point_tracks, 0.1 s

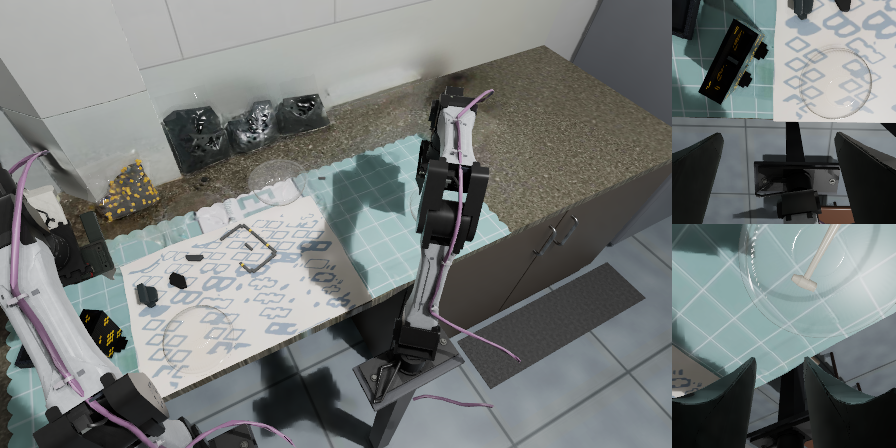R 227 -84 1017, 0 43 90, 98 19 -9, 36. L -419 96 681, -23 22 95, 88 -37 30, 87. Camera 901, 0 -62 -79
0: (440.1, 162.0, 0.909)
1: (417.4, 187.7, 1.020)
2: (440.5, 191.9, 1.015)
10: (48.4, 275.1, 0.567)
11: (113.7, 269.7, 0.697)
12: (44.1, 296.8, 0.665)

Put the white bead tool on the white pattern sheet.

0: (442.1, 161.9, 0.936)
1: (423.6, 186.7, 1.049)
2: (445.0, 194.1, 1.035)
